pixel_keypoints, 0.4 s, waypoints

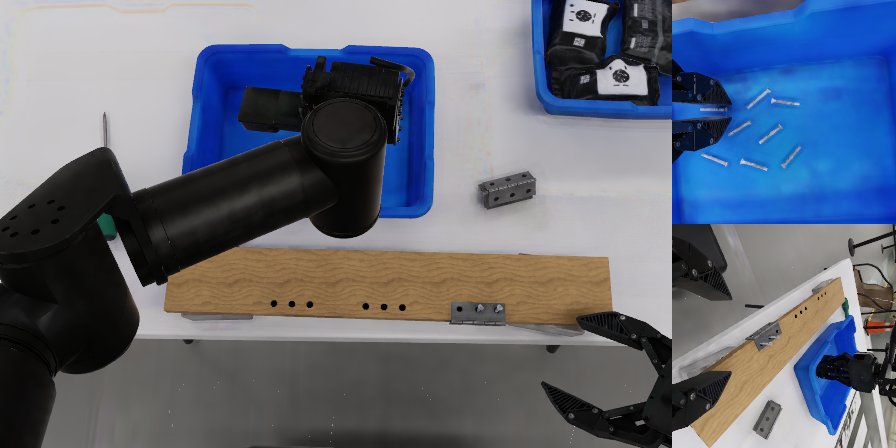R 253 146 743, -66 -24 71, 54 -81 22, 80. L 31 -61 892, 5 29 96, 17 -95 28, 13. Camera 854, -5 -30 -95

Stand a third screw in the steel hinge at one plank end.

R832762500704748501743641500 L520382505524417505521456503
